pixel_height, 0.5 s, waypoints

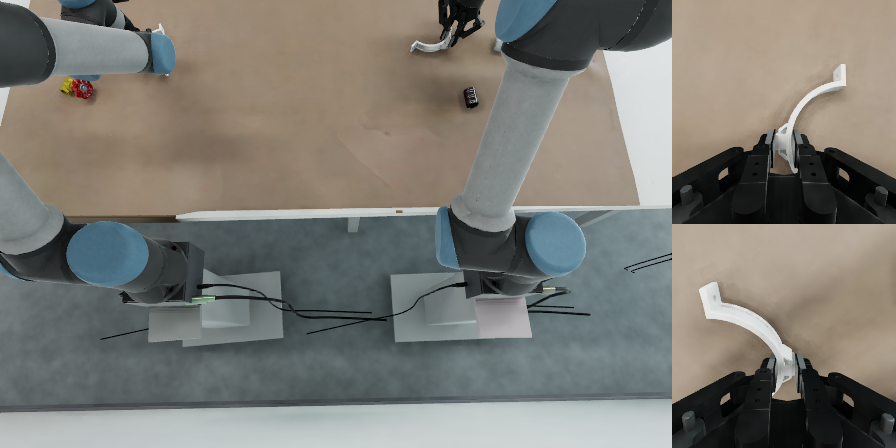R 301 894 770, -19 95 -23, 76 -1 -65, 17. L -521 890 728, -5 96 28, 98 0 18, 16. Camera 926, 0 96 27, 100 0 0

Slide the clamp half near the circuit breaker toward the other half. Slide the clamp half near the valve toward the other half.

R450034045501501500483 L137047047501500500484
